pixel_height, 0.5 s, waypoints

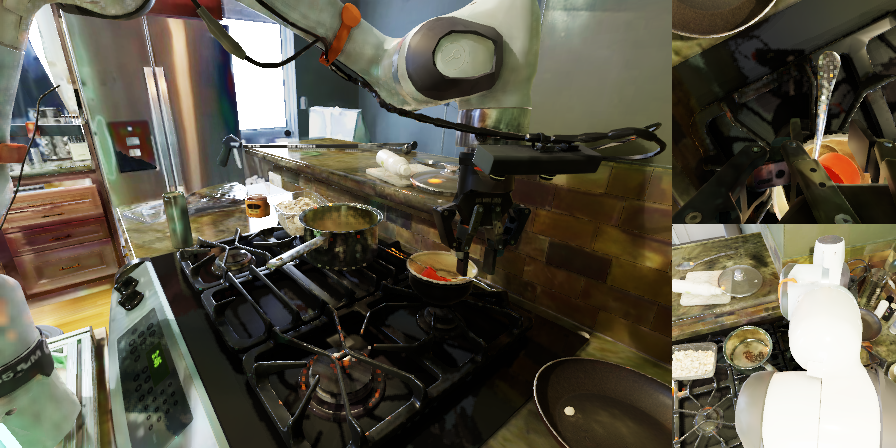R 203 240 442, -1 99 -12, -99 -3 -15, 39. Camera 394, 0 36 93, 100 1 0

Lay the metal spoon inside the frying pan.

R478279139494502496501
